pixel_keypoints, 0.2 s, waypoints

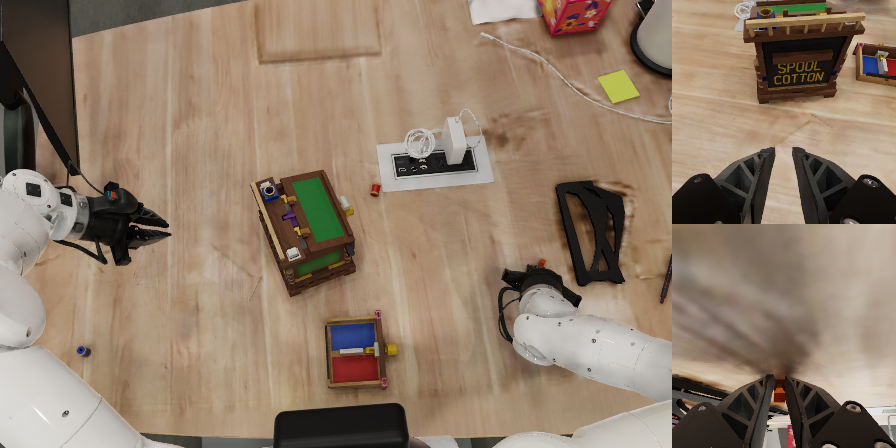R 413 87 1218, 29 -31 91, -92 -36 17, 8. L -309 12 1069, 63 15 76, 27 88 -39, 15. Camera 1169, -1 -40 -91

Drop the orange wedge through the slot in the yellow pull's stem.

R705600498708566499699561498 L265494499329526498326496500
